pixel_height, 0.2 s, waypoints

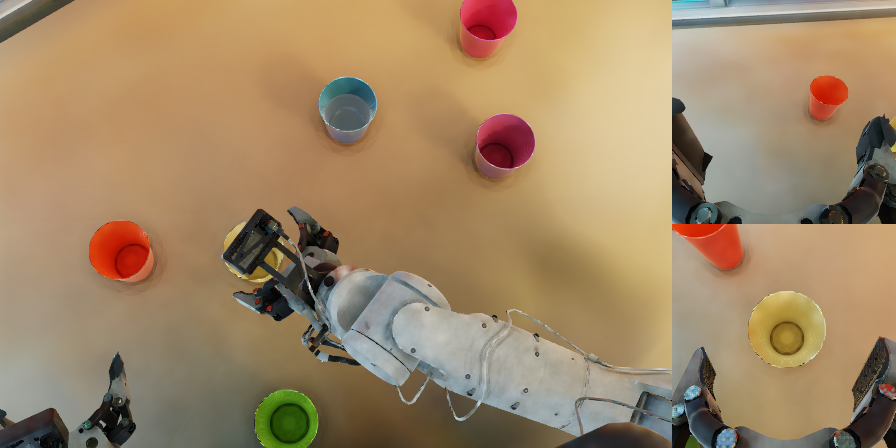R -87 1070 222, -62 64 45, 58 0 81, 120. L -295 953 60, -42 26 87, 90 -2 44, 120. Camera 1184, 0 97 24, 100 0 0

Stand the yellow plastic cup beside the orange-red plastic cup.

R259253089499501499501
